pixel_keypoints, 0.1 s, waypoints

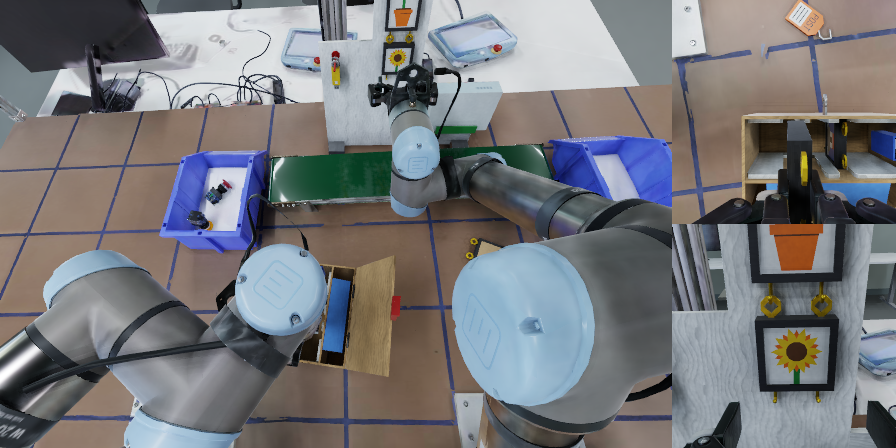R 149 -338 728, 4 -73 68, 100 0 -6, 87. L -66 177 545, -6 40 92, 13 -91 40, 17. Camera 814, -6 -41 -91

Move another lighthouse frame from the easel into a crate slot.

R566321504538286504586285503 L461645554466646538463666548
